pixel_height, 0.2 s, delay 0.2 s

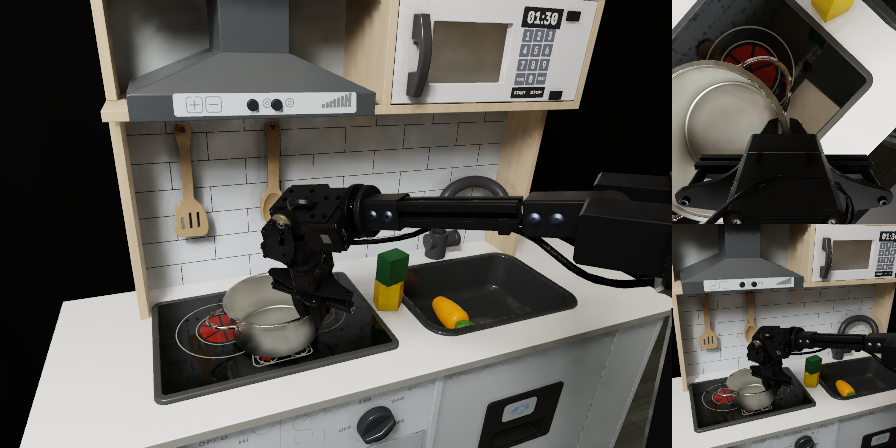R -12 303 439, 13 93 35, 91 3 -42, 9. Camera 419, 2 40 92, 100 -4 0

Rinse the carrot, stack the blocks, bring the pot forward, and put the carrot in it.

R315313115500500500516
